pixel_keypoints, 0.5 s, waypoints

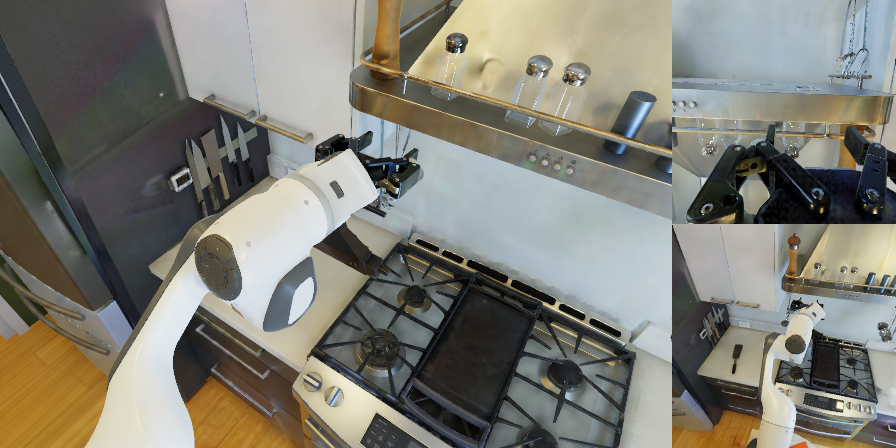R 84 -118 652, 59 -47 65, -80 -42 43, 75. Camera 1164, 0 -71 -70

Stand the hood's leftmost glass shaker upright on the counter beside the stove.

R553318469620295478565270473
